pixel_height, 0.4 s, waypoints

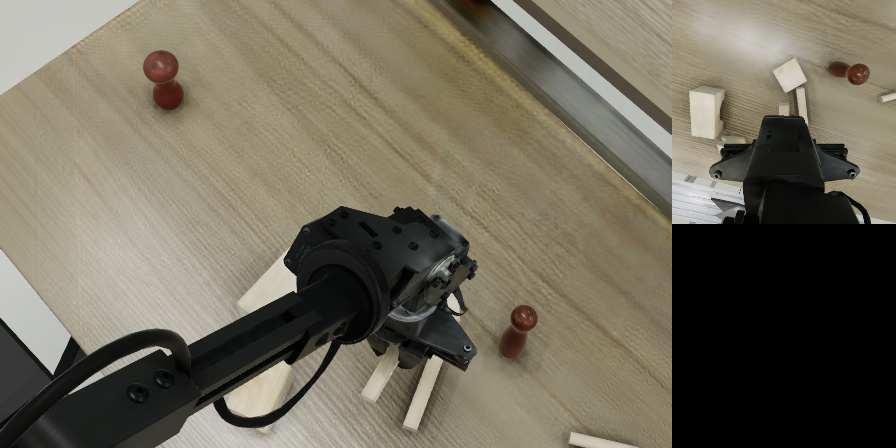R 42 685 225, 0 100 -1, 86 0 -51, 9. Camera 750, 0 91 42, 100 0 0

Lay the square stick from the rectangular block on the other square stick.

R427375038499503501491
